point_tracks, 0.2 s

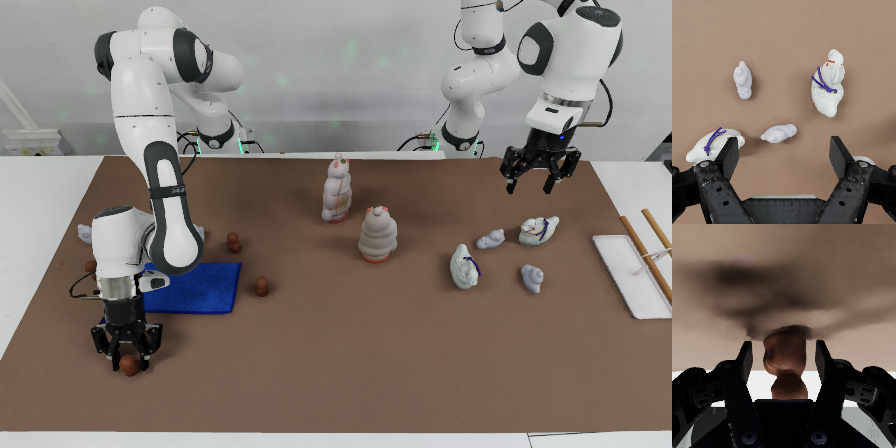R -448 310 829, -2 98 21, 100 1 2, 58. L 418 -72 826, -1 78 63, -100 0 -2, 79. Camera 875, 2 -60 -80
0: (125.7, 314.9, 0.804)
1: (113.1, 365.8, 0.828)
2: (148.9, 366.0, 0.829)
10: (547.9, 140.7, 0.750)
11: (505.2, 191.0, 0.825)
12: (550.3, 191.2, 0.827)

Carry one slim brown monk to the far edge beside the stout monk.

0: (115.9, 286.2, 0.774)
1: (103.8, 340.1, 0.798)
2: (141.2, 339.9, 0.799)
10: (547.9, 140.7, 0.750)
11: (505.3, 191.0, 0.825)
12: (550.2, 191.3, 0.827)
